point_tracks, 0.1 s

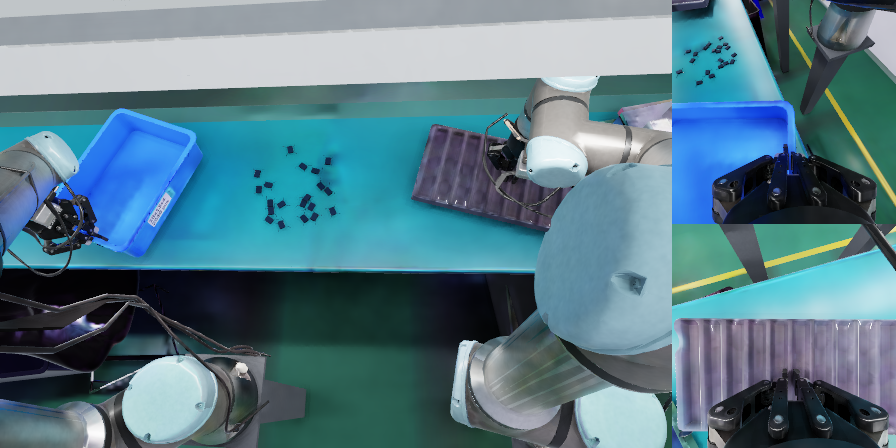R 363 -99 890, 9 39 92, -95 -25 20, 12. L -492 32 893, 43 42 80, -39 88 -26, 5. Camera 867, -9 -39 -92
0: (529.9, 143.5, 0.780)
1: (519.3, 177.7, 0.887)
2: (503.4, 174.2, 0.893)
10: (42.9, 213.6, 0.797)
11: (95.8, 244.8, 0.889)
12: (102.3, 233.9, 0.896)

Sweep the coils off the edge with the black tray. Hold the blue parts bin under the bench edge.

0: (530.7, 138.9, 0.767)
1: (516.8, 173.3, 0.876)
2: (506.6, 171.1, 0.880)
10: (36.1, 209.7, 0.781)
11: (91.3, 240.6, 0.875)
12: (96.6, 231.7, 0.880)
